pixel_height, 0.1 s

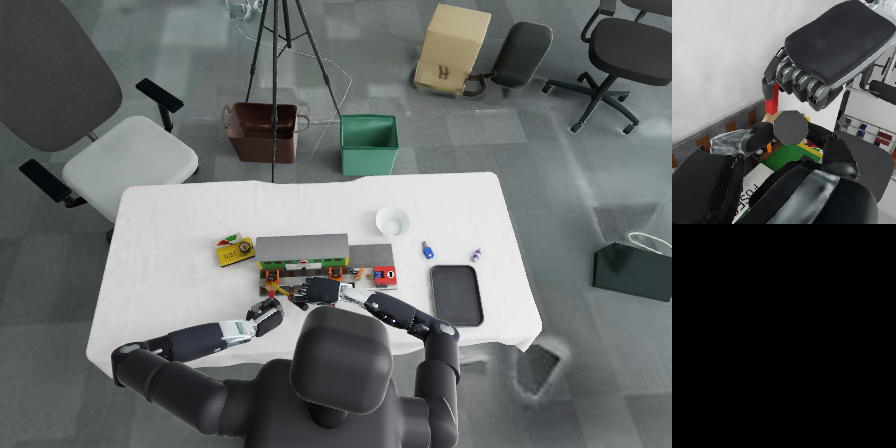R -99 1079 310, -80 58 13, -59 -80 -9, 19, tips 17 20 127, 21 70 146, 6 39 86, -11 34 83, -29 33 81. L -181 1150 323, 2 53 85, 100 1 -2, 26, tips -35 10 128, -33 68 144, -11 34 85, 6 36 82, 22 39 80. Camera 1197, 1 89 46, 100 -2 0

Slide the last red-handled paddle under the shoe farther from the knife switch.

R296300118500500500481t500499500i500500500 L267310058500500500508t500501500i500499500r500500500
